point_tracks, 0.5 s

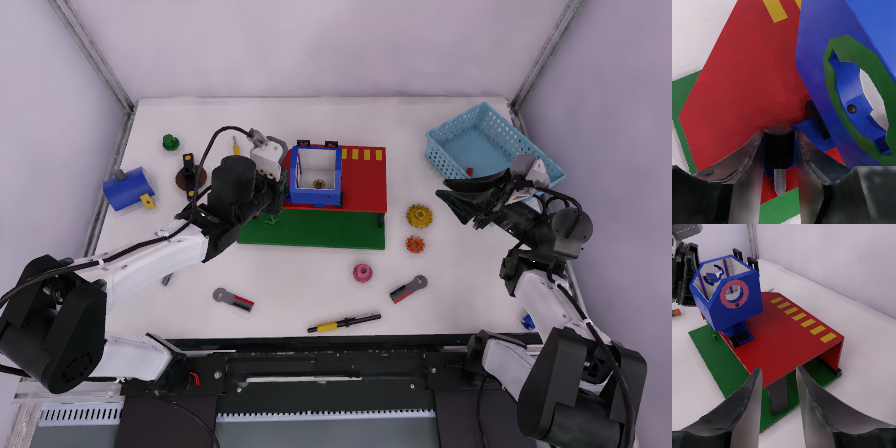R 209 -67 697, -79 -59 16, 60 -70 39, 25. L -119 -81 824, 40 -50 77, 90 39 -21, 19. Camera 837, 1 -47 -88
0: (504.9, 226.0, 0.678)
1: (443.0, 195.9, 0.689)
2: (454.7, 179.8, 0.706)
10: (249.8, 213.5, 0.732)
11: (289.2, 190.5, 0.820)
12: (273.6, 183.7, 0.828)

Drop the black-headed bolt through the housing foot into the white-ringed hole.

0: (504.8, 226.1, 0.679)
1: (443.0, 195.9, 0.689)
2: (454.6, 179.9, 0.706)
10: (247.6, 214.8, 0.725)
11: (289.6, 192.9, 0.812)
12: (269.6, 184.2, 0.823)
